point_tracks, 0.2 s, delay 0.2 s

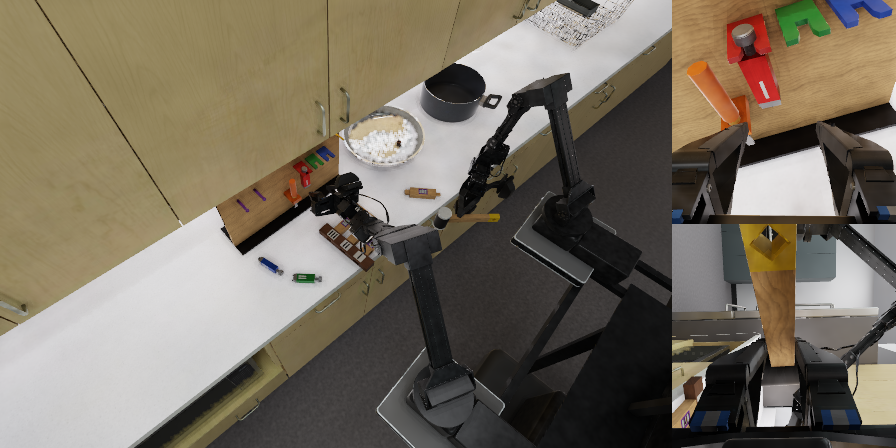R 350 -22 1106, -43 77 -47, 0 -52 -86, 22. L -51 -101 1206, -54 -45 71, 84 -31 44, 58. Camera 1132, 0 -52 -86
0: (471.1, 185.5, 1.162)
1: (457.8, 220.2, 1.124)
2: (461.8, 212.3, 1.088)
10: (340.8, 207.7, 1.121)
11: (330.3, 187.8, 1.223)
12: (308.6, 194.6, 1.189)

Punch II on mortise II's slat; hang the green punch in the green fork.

0: (471.1, 185.4, 1.162)
1: (458.4, 218.8, 1.118)
2: (461.1, 213.7, 1.095)
10: (338.1, 211.5, 1.115)
11: (332.1, 198.0, 1.231)
12: (309.4, 197.1, 1.194)
